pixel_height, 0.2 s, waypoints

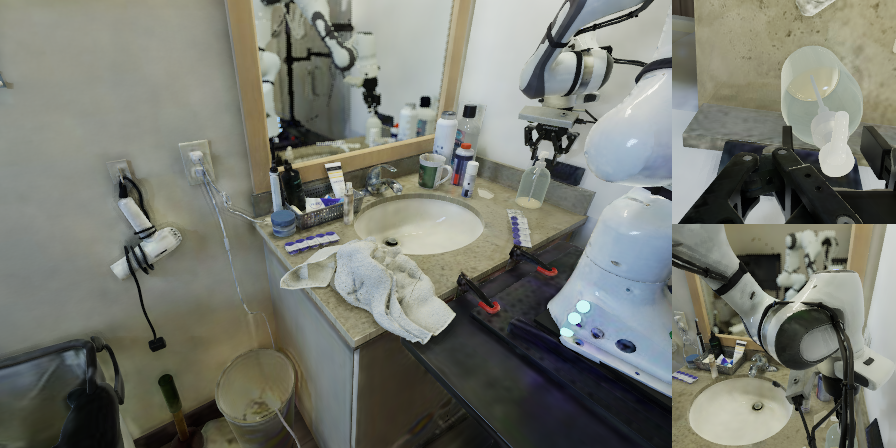R 635 340 961, 14 98 11, -64 1 77, 54. Camera 498, 0 51 86, 100 0 0

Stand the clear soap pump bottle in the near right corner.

R543159155500499500500
